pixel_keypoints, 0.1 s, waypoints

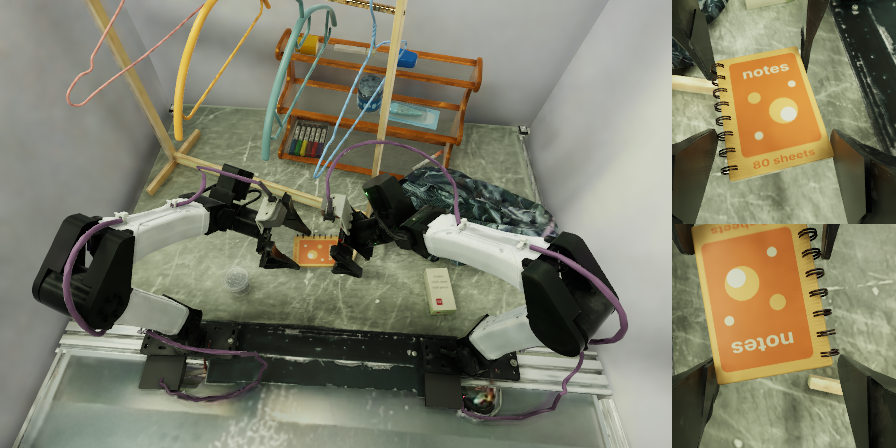R 6 62 823, -79 24 57, 16 -81 56, 86. L -77 51 804, 94 33 12, -22 83 -52, 85. Camera 841, 1 -52 -85

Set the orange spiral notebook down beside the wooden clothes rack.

R542514493493563490497505482 L413508499459561506469511494
